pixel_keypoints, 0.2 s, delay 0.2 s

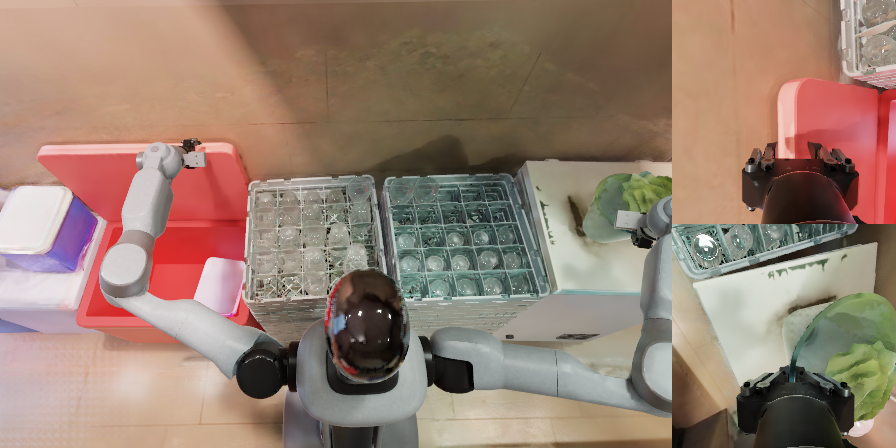R 837 31 1058, 41 14 90, 20 -98 6, 9. L -466 -251 1296, 1 -29 96, 0 96 29, 48. Camera 1942, -1 -47 -88

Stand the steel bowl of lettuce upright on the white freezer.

R801512522786524520788514520 L353402513368412513365379511
